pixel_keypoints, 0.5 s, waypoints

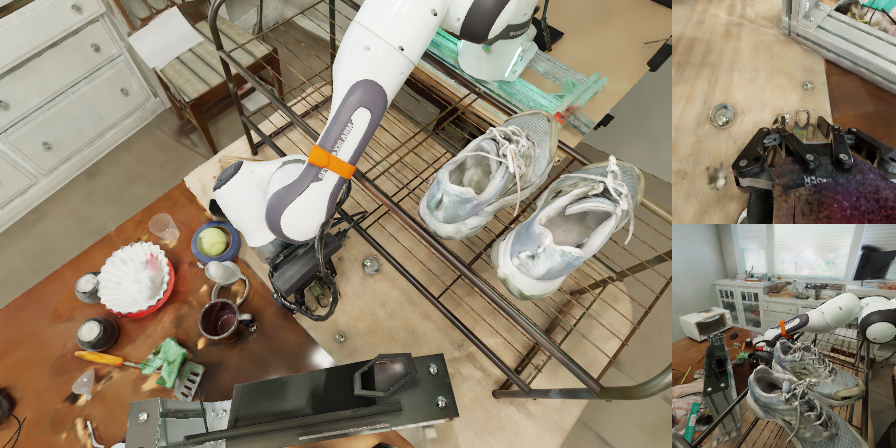R -32 170 780, 43 73 53, -72 63 -29, 60. Camera 790, -1 -46 -89

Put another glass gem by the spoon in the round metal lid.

R457565501498603500468643497
